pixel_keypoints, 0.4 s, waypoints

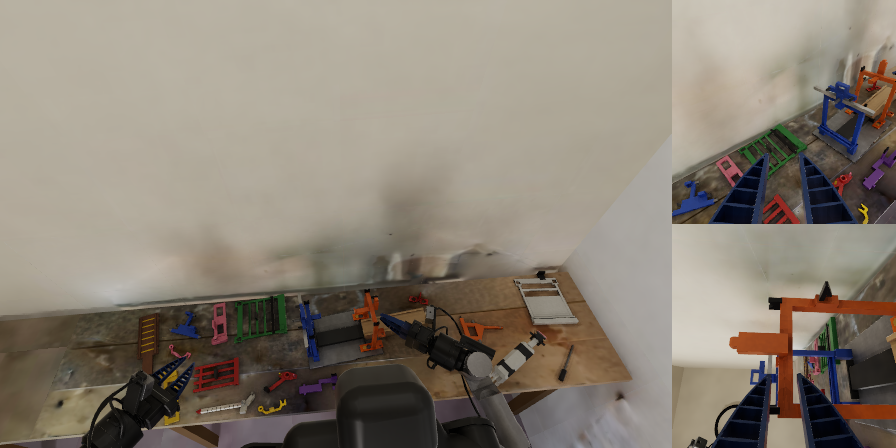R 148 296 1083, -83 -39 39, 8 61 79, 22. L -366 345 850, 47 -47 75, 87 39 -30, 25. Camera 1203, -3 -65 -76

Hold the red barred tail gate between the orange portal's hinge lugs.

R585672495548640500549645494 L327755589366693525356681523
